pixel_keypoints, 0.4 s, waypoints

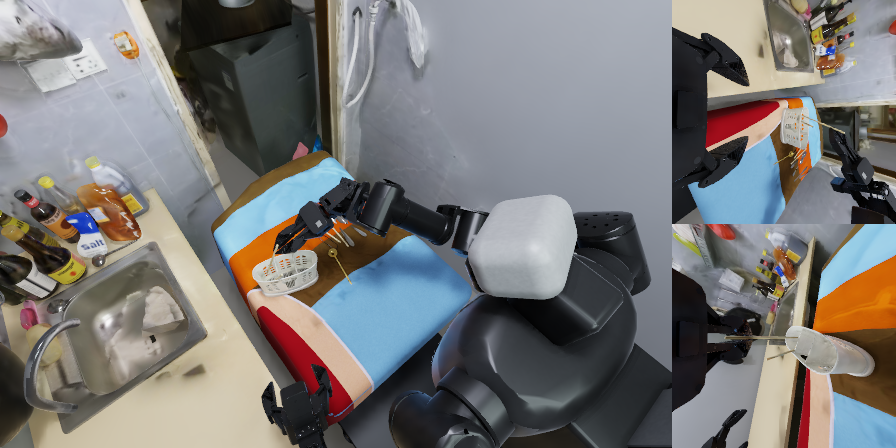R -155 70 891, -76 61 21, 56 78 -27, 5. L -106 351 791, -31 -29 91, 92 -31 22, 92. Camera 1032, 0 -55 -83

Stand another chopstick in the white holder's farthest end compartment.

R475516557442552555445559557
